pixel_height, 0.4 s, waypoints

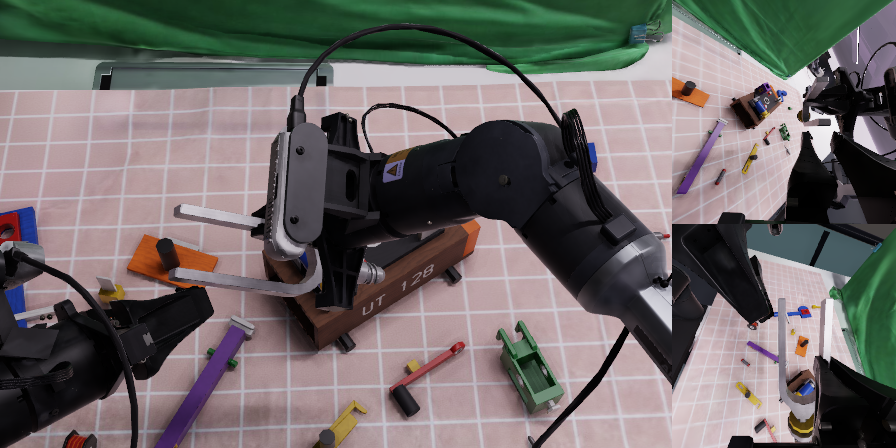R -53 593 336, -74 65 19, 3 -24 97, 8. L -114 578 260, 71 35 62, 59 -78 -23, 27. Camera 861, 0 87 49, 100 0 0

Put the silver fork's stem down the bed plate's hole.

R249221278504497505492 L179307283500500500499
